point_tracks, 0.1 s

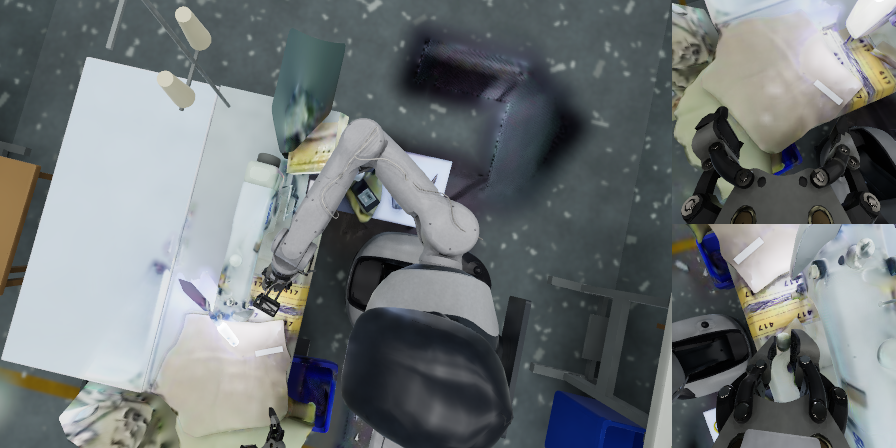R -198 196 991, -37 56 74, -86 -50 -5, 18. L -246 627 991, -65 -43 63, 58 -82 4, 121. Camera 1221, 0 -6 -100
0: (282.0, 269.6, 0.902)
1: (277.9, 289.9, 0.992)
2: (267.3, 284.0, 0.990)
10: (277.6, 459.4, 0.915)
11: (270.2, 406.1, 0.993)
12: (243.8, 444.1, 0.988)

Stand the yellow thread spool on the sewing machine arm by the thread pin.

0: (284.4, 266.8, 0.893)
1: (272.7, 287.2, 0.975)
2: (267.6, 283.2, 0.974)
